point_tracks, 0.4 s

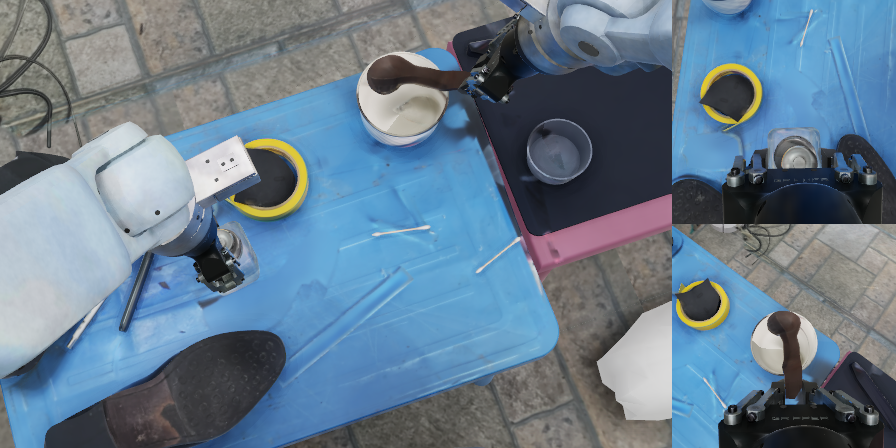R 143 -153 1128, -29 10 95, 53 -81 24, 18. L -116 34 1115, 16 21 96, 44 86 -26, 54. Camera 1196, 0 -29 -96
0: (519.1, 54.2, 1.013)
1: (459.4, 96.0, 1.123)
2: (477.3, 68.4, 1.132)
10: (195.0, 232.4, 0.999)
11: (241.7, 285.7, 1.105)
12: (212.8, 225.7, 1.124)

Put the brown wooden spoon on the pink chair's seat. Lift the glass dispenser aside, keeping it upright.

0: (521.2, 52.1, 1.006)
1: (465.8, 87.9, 1.118)
2: (475.1, 73.4, 1.123)
10: (194.6, 231.6, 0.997)
11: (233.5, 268.0, 1.108)
12: (220.8, 241.6, 1.117)
